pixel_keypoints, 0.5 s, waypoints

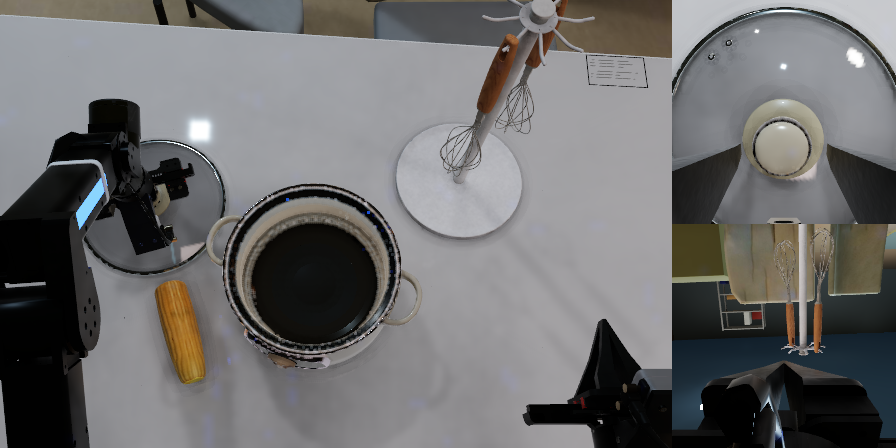R 257 105 579, -1 -90 45, -100 -1 -4, 0. L -298 -44 941, -10 14 99, 95 -27 13, 68. Camera 914, 0 -36 -93

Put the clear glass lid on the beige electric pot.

R794858500776662500755662500 L292431499317453495304458504
